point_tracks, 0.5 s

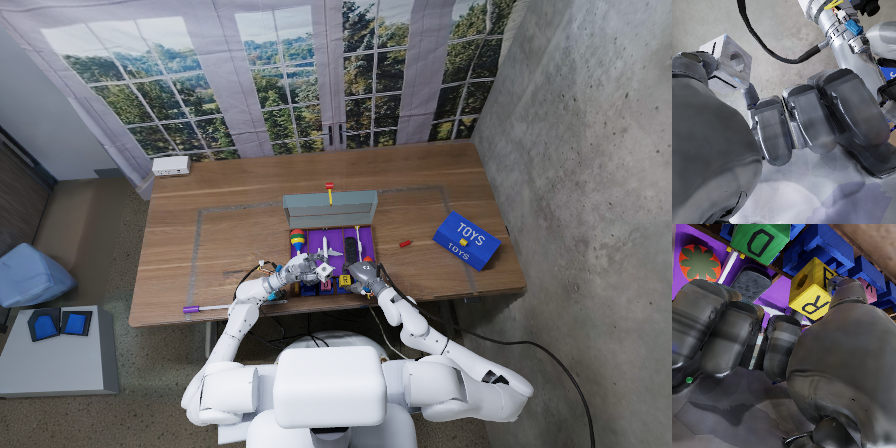R 37 202 1363, -33 39 86, 5 92 -40, 34, tips -46 -145 242, -43 -188 242, -15 -141 140, 8 -146 132, 23 -149 128. L -48 145 1149, 70 27 -66, 68 -54 50, 33, tips -63 140 232, -63 182 232, -27 144 136, -6 144 133, 13 147 129. Camera 1353, 0 -51 -86
0: (359.1, 270.8, 1.260)
1: (345.9, 273.1, 1.374)
2: (346.8, 287.9, 1.352)
3: (-0.046, -0.145, 0.242)
4: (-0.043, -0.188, 0.242)
5: (-0.015, -0.141, 0.140)
6: (0.008, -0.146, 0.132)
7: (0.023, -0.149, 0.128)
10: (295.2, 259.1, 1.229)
11: (326.2, 267.0, 1.163)
12: (313.9, 277.5, 1.136)
13: (-0.063, 0.140, 0.232)
14: (-0.063, 0.182, 0.232)
15: (-0.027, 0.144, 0.136)
16: (-0.006, 0.144, 0.133)
17: (0.013, 0.147, 0.129)

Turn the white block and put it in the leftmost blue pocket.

0: (359.1, 272.1, 1.270)
1: (346.5, 279.8, 1.376)
2: (346.8, 285.2, 1.367)
4: (-0.043, -0.189, 0.242)
10: (295.3, 259.1, 1.229)
11: (322.5, 270.2, 1.154)
12: (317.9, 274.2, 1.144)
